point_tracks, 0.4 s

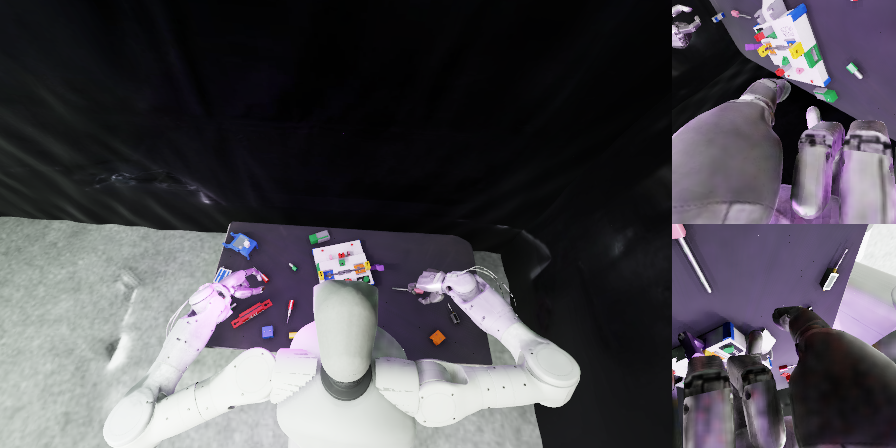R 312 277 1202, -17 61 77, 58 70 -42, 21, tips -38 -80 198, -34 -106 195, -18 -75 99, 1 -78 91, 19 -87 80. L -274 217 1141, 67 31 68, -40 -62 68, 31, tips -44 76 197, -42 115 198, -17 75 101, 3 76 93, 21 82 84. Camera 1324, 2 -53 -85
0: (430.1, 281.5, 1.109)
1: (413.8, 291.9, 1.210)
2: (421.2, 300.5, 1.193)
3: (-0.038, -0.080, 0.198)
4: (-0.034, -0.106, 0.195)
5: (-0.018, -0.075, 0.099)
6: (0.001, -0.078, 0.091)
7: (0.019, -0.087, 0.080)
10: (231.1, 277.3, 1.060)
11: (259.0, 278.5, 1.158)
12: (262.3, 288.9, 1.124)
13: (-0.044, 0.076, 0.197)
14: (-0.042, 0.115, 0.198)
15: (-0.017, 0.075, 0.101)
16: (0.003, 0.076, 0.093)
17: (0.021, 0.082, 0.084)

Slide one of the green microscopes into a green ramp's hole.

0: (430.1, 281.5, 1.109)
1: (413.6, 291.6, 1.211)
2: (421.3, 300.6, 1.193)
3: (-0.038, -0.080, 0.197)
10: (226.0, 281.1, 1.064)
11: (253.2, 280.9, 1.167)
12: (257.4, 291.5, 1.132)
13: (-0.044, 0.077, 0.197)
14: (-0.042, 0.114, 0.197)
